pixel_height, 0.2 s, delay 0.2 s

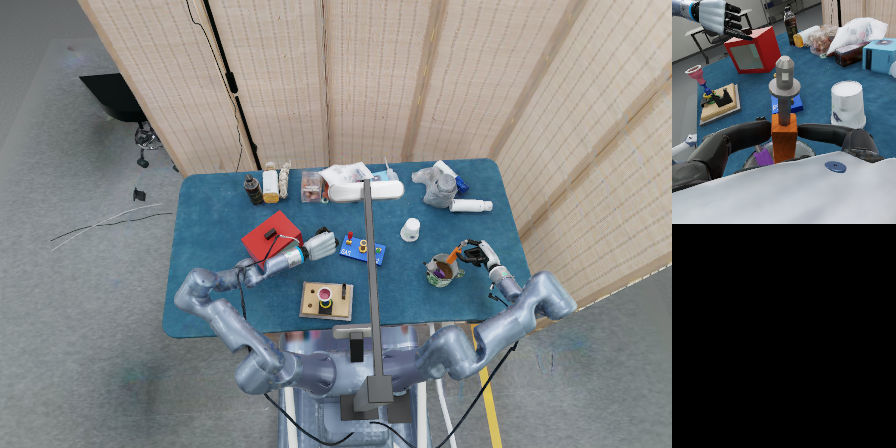R 402 1217 518, -93 23 30, 36 27 89, 19, tips -1 96 114, -14 115 144, -20 78 91, -37 79 82, -54 81 72. L -70 1223 571, -5 80 59, 99 -1 11, 60, tips 3 87 134, 18 135 152, 19 79 82, 36 83 73, 54 83 67. Camera 1397, -1 89 46, 100 2 0

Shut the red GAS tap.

R458252180500500500481t500500500i500500500m500500499 L328238157477473486511t500499501i500501500l500500500
